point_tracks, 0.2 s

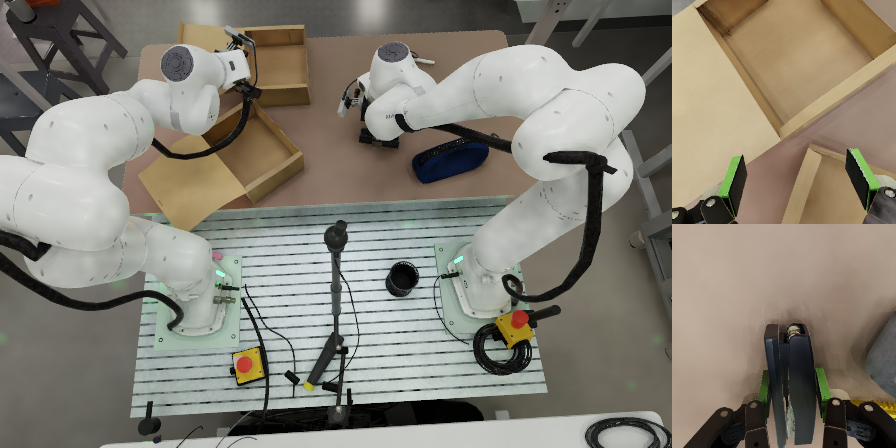R 125 -258 1234, 0 35 94, 19 -92 35, 38. L -258 -385 1150, 16 -20 97, 89 46 -5, 83. Camera 1081, 0 -35 -94
0: (382.3, 112.7, 1.122)
1: (376.5, 145.4, 1.224)
2: (379.4, 128.9, 1.244)
10: (224.4, 78.9, 1.034)
11: (259.0, 92.9, 1.147)
12: (226.3, 76.5, 1.152)

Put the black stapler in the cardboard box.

0: (382.6, 108.5, 1.103)
1: (377.7, 136.6, 1.212)
2: (378.7, 130.8, 1.219)
